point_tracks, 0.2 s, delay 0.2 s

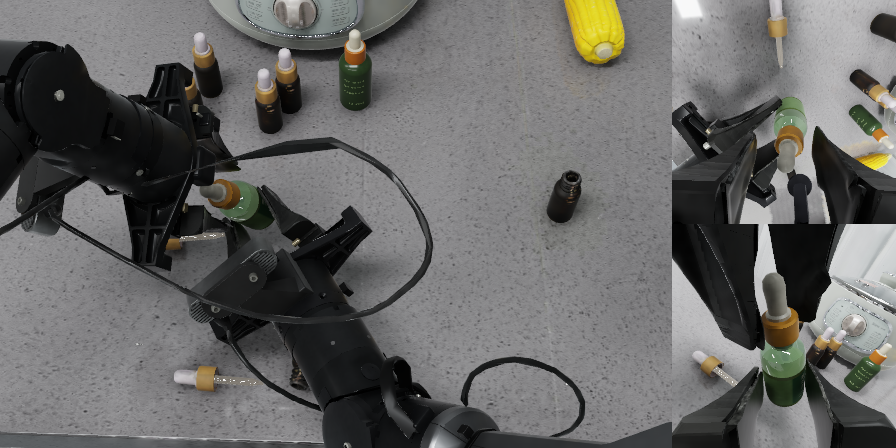R -67 -8 732, -44 -67 60, 77 -63 -15, 32. L -93 -23 679, 39 24 89, 7 -97 23, 43. Camera 690, -2 -51 -86
0: (317.0, 322.7, 0.660)
1: (231.2, 234.2, 0.736)
2: (278.8, 194.5, 0.728)
10: (118.3, 143.0, 0.572)
11: (217.7, 154.4, 0.686)
12: (209.4, 233.7, 0.672)

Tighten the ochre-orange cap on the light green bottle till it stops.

0: (312.0, 320.5, 0.660)
1: (231.4, 229.2, 0.735)
2: (269.6, 197.1, 0.729)
10: (120.4, 139.4, 0.574)
11: (216.0, 148.3, 0.689)
12: (206.4, 228.6, 0.676)
